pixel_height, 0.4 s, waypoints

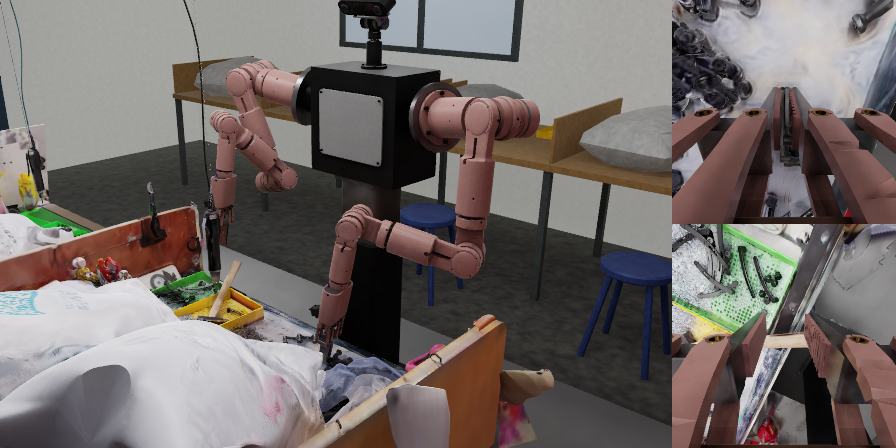R -327 700 1772, -12 99 -7, 34 10 94, 33. L -26 834 1388, -16 98 8, 48 1 88, 6. Base. Camera 852, 0 34 94, 100 0 0

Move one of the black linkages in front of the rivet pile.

R220242152500500500499 L326344046500500499494 B500500500
